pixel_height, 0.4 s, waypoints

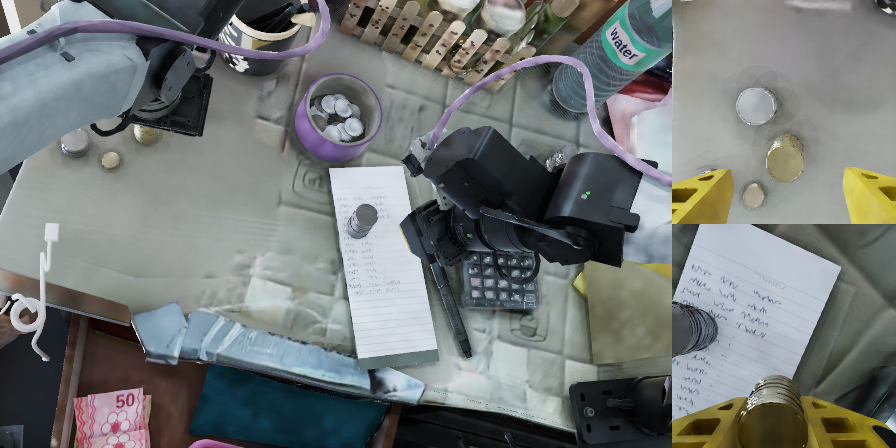R 292 663 247, -16 95 29, 84 -3 54, 25. L -18 642 346, 0 94 35, 100 3 -9, 57. Camera 722, 26 91 32, 96 -27 0

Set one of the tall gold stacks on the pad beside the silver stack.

R413223057502497504475 L149106067499502497501
